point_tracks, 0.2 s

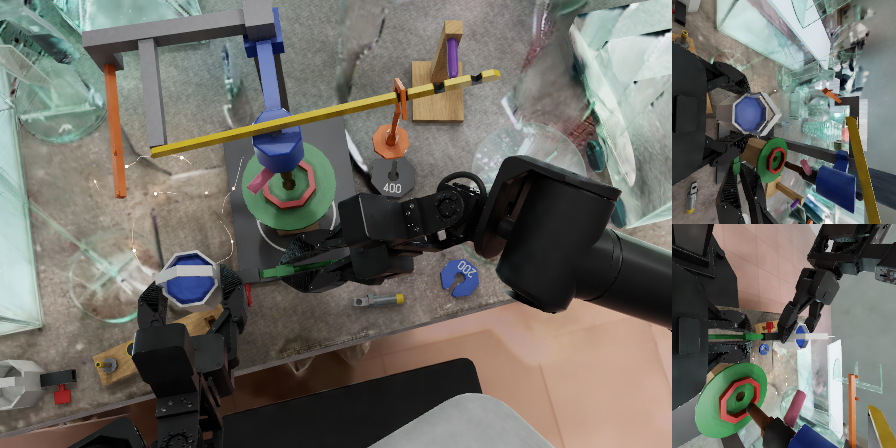R -58 57 819, -78 27 57, -17 -96 22, 14. L -173 60 799, -14 -69 71, 99 -16 4, 64. Camera 977, 0 -23 -97
0: (366.7, 246.2, 0.751)
1: (291.3, 283.1, 0.815)
2: (287.3, 256.7, 0.823)
10: (192.8, 355.8, 0.714)
11: (228.4, 267.8, 0.801)
12: (159.7, 278.9, 0.797)

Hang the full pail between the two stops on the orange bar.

0: (358.7, 247.3, 0.750)
1: (283.5, 278.9, 0.817)
2: (281.0, 263.3, 0.821)
10: (192.9, 356.0, 0.714)
11: (211.5, 270.5, 0.800)
12: (176.7, 276.2, 0.798)
